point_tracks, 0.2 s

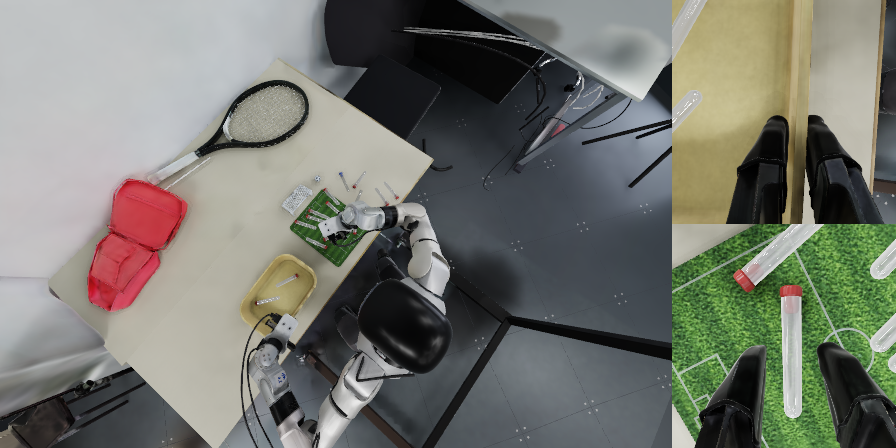R -5 35 870, -40 42 82, -42 -88 24, 30. L -141 299 781, 24 -29 93, 83 55 -4, 5. Camera 880, 0 -24 -97
0: (349.8, 219.2, 0.772)
1: (337.6, 240.5, 0.864)
2: (331.5, 227.7, 0.876)
10: (272.6, 348.4, 0.670)
11: (294.1, 321.9, 0.781)
12: (287.5, 317.3, 0.782)

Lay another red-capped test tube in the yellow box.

0: (348.2, 220.5, 0.782)
1: (336.4, 241.0, 0.875)
2: (330.5, 228.9, 0.886)
10: (272.6, 348.4, 0.670)
11: (293.4, 321.3, 0.781)
12: (288.1, 317.7, 0.782)
